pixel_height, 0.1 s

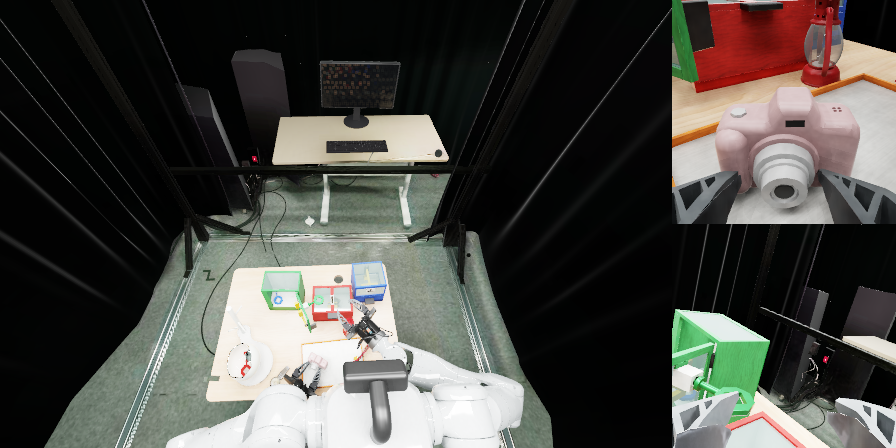R 25 1036 438, -67 2 75, 72 -25 65, 55. L -107 1245 273, 46 34 82, 87 1 -49, 44. Camera 1274, -1 77 64, 100 1 0

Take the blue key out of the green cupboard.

R345308238500500500501 L313368029500500500500
